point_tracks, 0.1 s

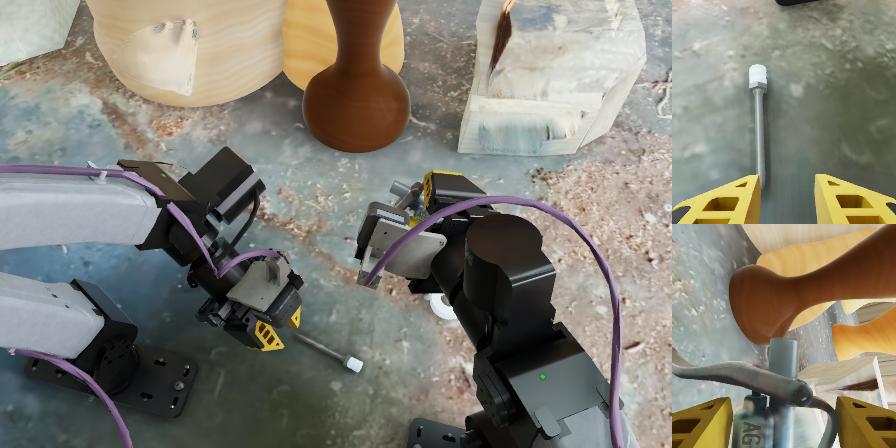R 94 -22 635, -28 -63 72, 29 -77 -56, 48. L -63 127 696, 62 71 34, -54 70 -47, 24. Camera 708, 0 -50 -87
0: (472.1, 281.5, 0.548)
1: (411.6, 227.9, 0.654)
2: (434.8, 178.1, 0.616)
10: (212.8, 261.6, 0.656)
11: (271.9, 345.4, 0.686)
12: (293.2, 316.7, 0.706)

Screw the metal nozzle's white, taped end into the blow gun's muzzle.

0: (472.1, 281.5, 0.548)
1: (414.5, 221.7, 0.649)
2: (431.6, 185.0, 0.621)
10: (229.4, 269.8, 0.660)
11: (293.0, 346.7, 0.695)
12: (311.1, 316.9, 0.715)
